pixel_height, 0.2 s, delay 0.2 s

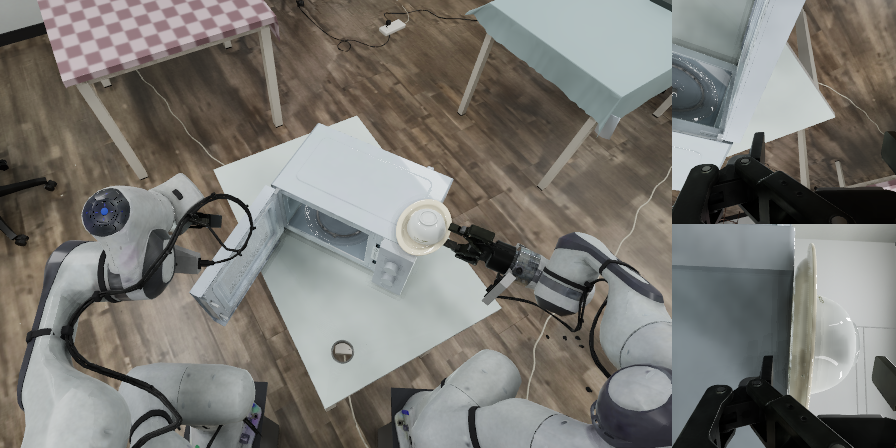R 296 893 491, -88 3 47, -4 -100 -2, 77. L -307 784 463, 4 88 48, -100 0 7, 88. Camera 1177, 1 86 50, 100 -2 0

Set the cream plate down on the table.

R448237274494502498499 L195220393500500500501
